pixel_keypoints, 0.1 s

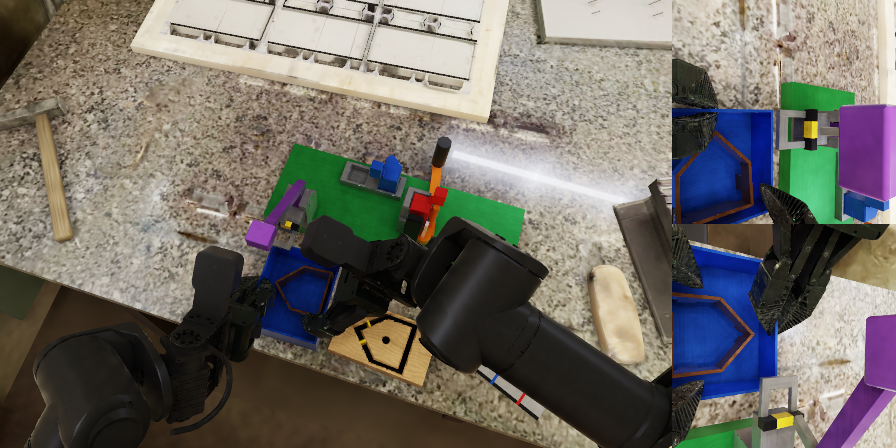R -40 101 787, -57 19 80, 28 -87 40, 81. L -116 92 796, 20 -30 93, 96 26 -12, 3. Camera 796, 0 -43 -90

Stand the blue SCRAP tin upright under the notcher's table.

R531571455470627462490538460 L395644500431591500419587500
